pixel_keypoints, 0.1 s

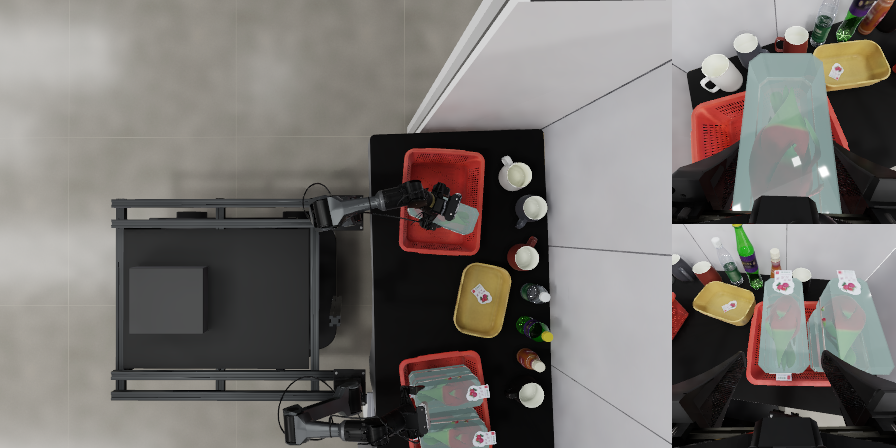R 260 539 1738, 69 -11 72, 16 99 0, 98. L 327 -38 1794, 51 21 83, -36 93 -1, 85. Camera 2011, -2 -1 -100

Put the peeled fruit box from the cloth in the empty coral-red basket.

R562790500584738500590801500 L593451498606484497613440497
